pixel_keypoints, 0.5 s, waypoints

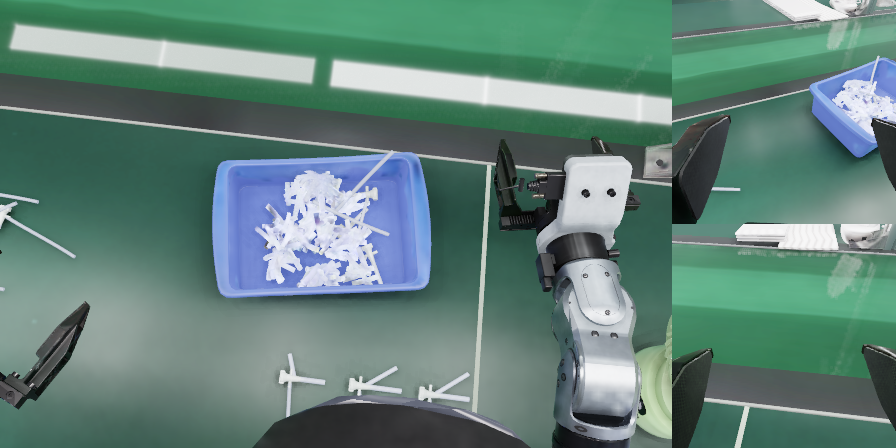R 205 -71 631, -3 -86 52, 100 -2 2, 82. L -236 50 518, 50 -74 45, 86 49 -15, 82. Camera 686, 0 -25 -97

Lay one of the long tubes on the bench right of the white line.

R739550484636422507740372489
